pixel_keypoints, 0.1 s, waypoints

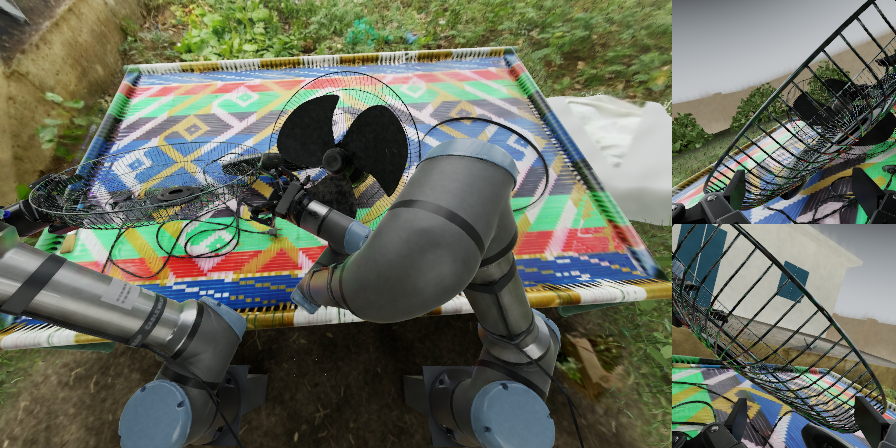R -215 -98 650, -87 -44 21, 47 -87 14, 88. L -619 -84 640, 84 -49 22, 52 84 -13, 88. Camera 754, 0 -48 -88

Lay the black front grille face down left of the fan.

R455474507406479513424428523 L201479515262484518253430532
